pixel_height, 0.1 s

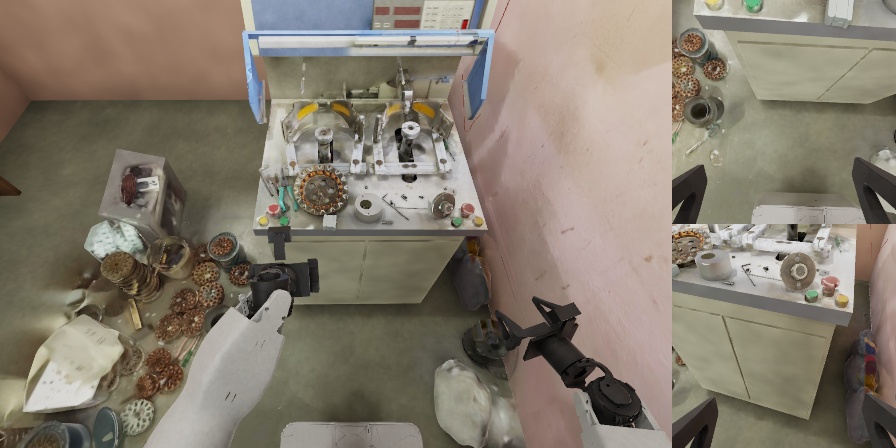R 392 696 220, -28 38 88, 95 0 30, 89. L -100 670 290, -1 84 55, 100 -3 6, 89. Base. Head 0 58. Camera 831, 0 85 53, 100 0 0

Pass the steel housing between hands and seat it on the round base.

R518309134500500500500 L289273161 B510501500
